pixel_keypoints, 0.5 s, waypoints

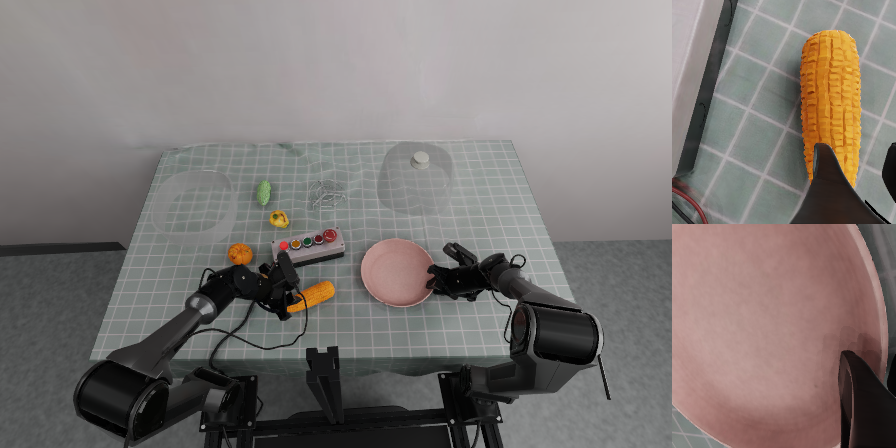R 254 163 911, -41 30 86, 80 57 18, 19. L -101 167 842, 48 27 84, 43 76 -49, 29. Camera 884, -2 -54 -84

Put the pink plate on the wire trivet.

R630582500590585499603600501 L425595497463619494454589499
